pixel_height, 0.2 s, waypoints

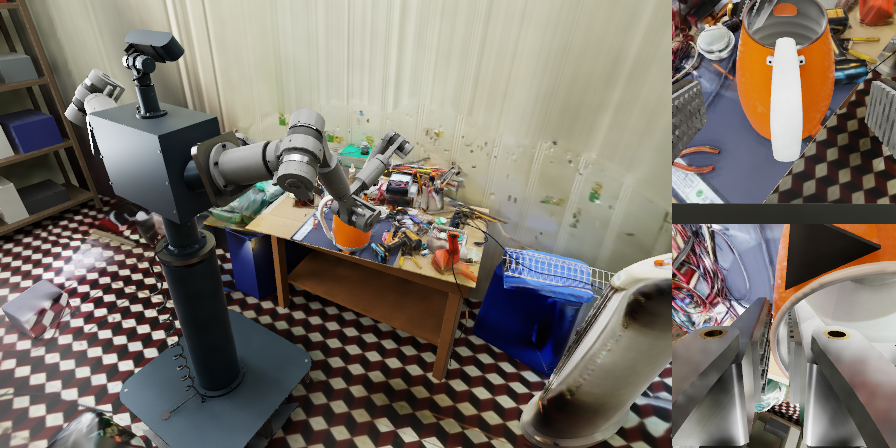R 74 702 1319, -29 85 43, -32 34 -88, 8. L -63 642 1243, 74 64 20, 27 0 -96, 81. Camera 910, 0 54 84, 100 0 0

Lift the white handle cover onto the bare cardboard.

R356193209500500500492 L319191255499500500487
